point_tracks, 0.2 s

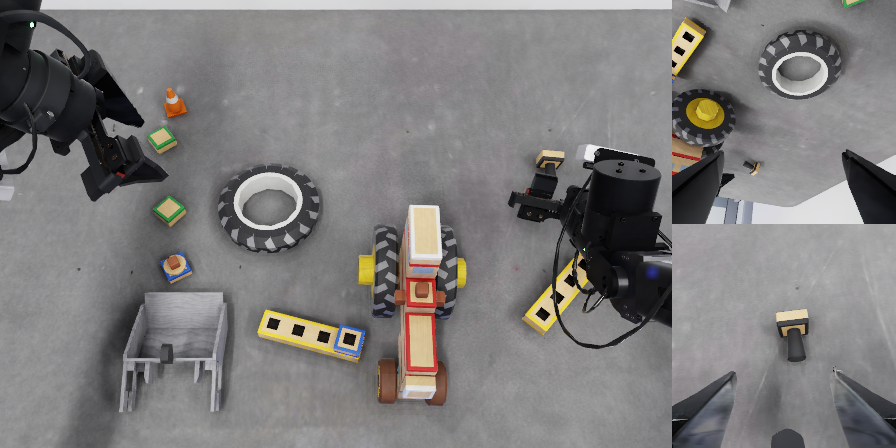R 298 -46 781, 6 -42 90, 98 20 3, 58. L -187 -77 585, 45 24 86, -46 -76 46, 74. Camera 716, 1 -51 -86
0: (593.1, 227.7, 0.672)
1: (534.0, 182.6, 0.780)
2: (591.7, 194.7, 0.782)
10: (38.9, 93.2, 0.482)
11: (131.9, 113.5, 0.607)
12: (161.9, 180.4, 0.564)

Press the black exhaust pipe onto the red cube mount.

0: (587.1, 226.0, 0.691)
1: (533.9, 179.3, 0.797)
2: (591.9, 187.9, 0.795)
10: (38.9, 93.6, 0.482)
11: (131.8, 113.5, 0.607)
12: (162.0, 181.1, 0.564)
